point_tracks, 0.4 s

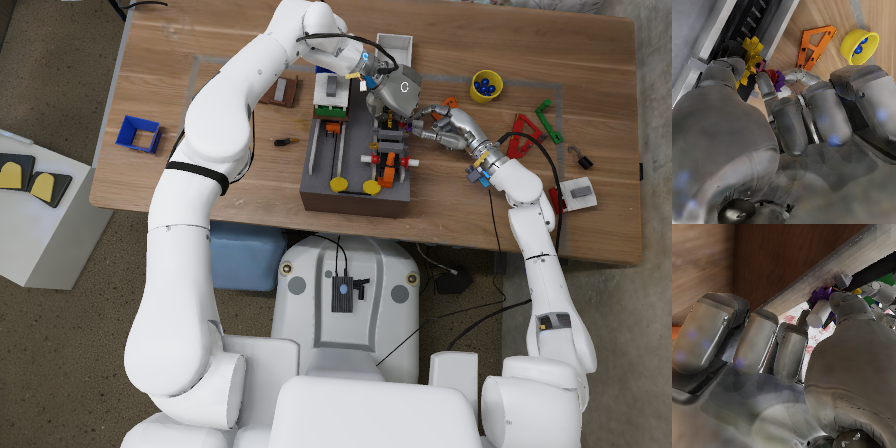R 191 -236 979, -96 3 29, -15 82 -56, 24, tips -60 -144 235, -57 -176 236, -29 -143 139, -8 -144 134, 11 -149 126. L 131 -249 961, 1 -3 100, 100 0 -1, 16, tips -61 154 218, -60 177 219, -33 153 124, -12 156 120, 8 161 112. Camera 1037, 0 -20 -98
0: (468.6, 120.2, 0.944)
1: (416.2, 119.1, 0.991)
2: (415.5, 131.6, 0.967)
3: (-0.060, -0.144, 0.235)
4: (-0.057, -0.176, 0.236)
5: (-0.029, -0.143, 0.139)
6: (-0.008, -0.144, 0.134)
7: (0.011, -0.149, 0.126)
10: (399.1, 104.3, 0.842)
11: (399.4, 117.8, 0.961)
12: (384.2, 117.8, 0.962)
13: (-0.061, 0.154, 0.218)
14: (-0.060, 0.177, 0.219)
15: (-0.033, 0.153, 0.124)
16: (-0.012, 0.156, 0.120)
17: (0.008, 0.161, 0.112)

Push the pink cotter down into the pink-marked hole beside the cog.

0: (470.5, 119.4, 0.941)
1: (417.9, 117.6, 0.989)
2: (417.0, 130.9, 0.964)
3: (-0.060, -0.145, 0.235)
10: (399.1, 104.3, 0.841)
11: (400.0, 117.8, 0.961)
12: (383.7, 117.8, 0.962)
